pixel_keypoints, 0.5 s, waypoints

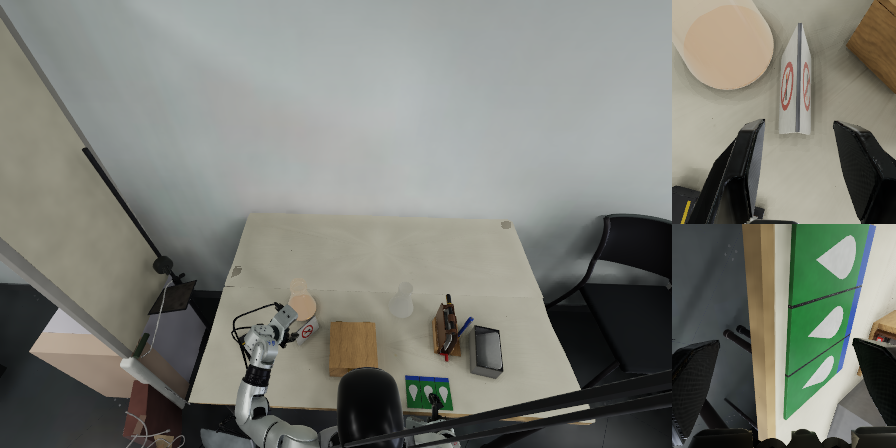R 278 539 961, 2 -4 100, 1 -100 -4, 82. L -137 332 1034, 44 21 87, 71 51 -48, 42. Camera 1077, -1 -68 -73

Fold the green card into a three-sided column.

R606824525593805521594759523 L433663500463669500450649500
